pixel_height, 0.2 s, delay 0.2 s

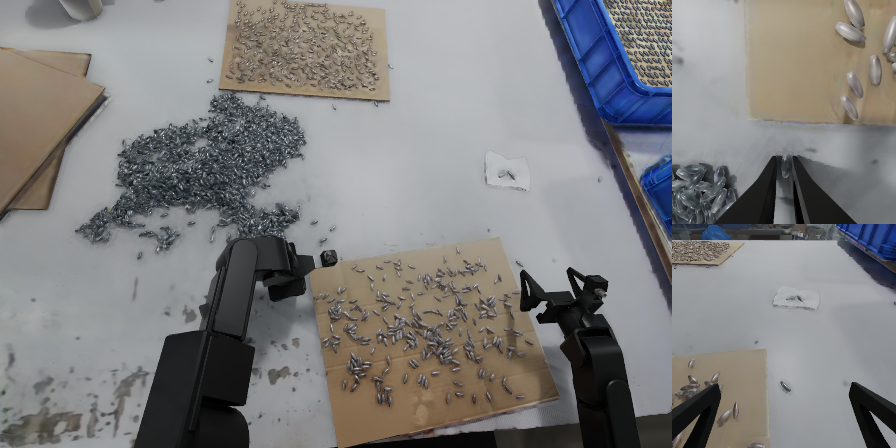R 502 727 226, -7 35 93, 100 -1 8, 99. L -12 806 221, 21 98 5, 23 0 -97, 12. Camera 820, 9 91 40, 100 -10 0

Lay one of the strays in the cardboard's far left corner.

R548276090500500500499 L291279019500499502488
